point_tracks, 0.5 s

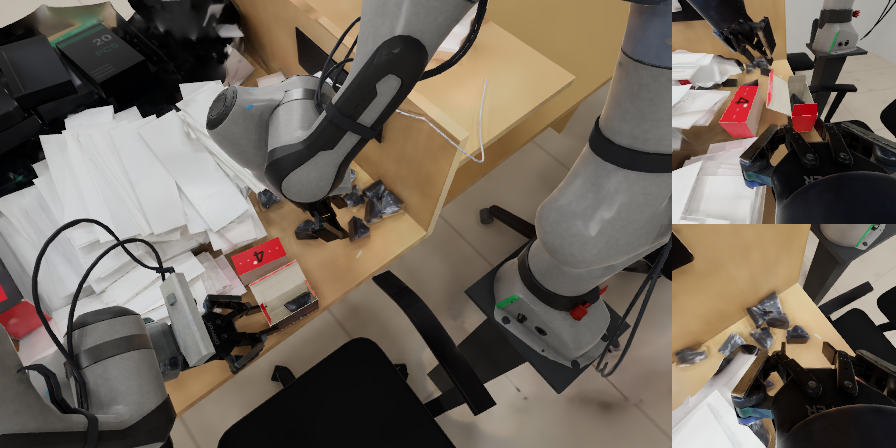R 14 -7 858, 50 44 75, 4 85 -52, 66. L -125 169 788, 75 -13 65, 48 77 -41, 43. Camera 810, 1 -47 -88
0: (309.3, 189.5, 0.768)
1: (342.0, 201.9, 0.881)
2: (344.2, 239.6, 0.836)
10: (201.6, 339.6, 0.711)
11: (273.3, 335.0, 0.775)
12: (258.4, 304.4, 0.801)

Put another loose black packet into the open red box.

0: (306.9, 190.2, 0.765)
1: (339.2, 201.6, 0.878)
2: (342.4, 239.3, 0.834)
10: (201.5, 339.7, 0.711)
11: (273.3, 335.1, 0.775)
12: (258.3, 304.3, 0.801)
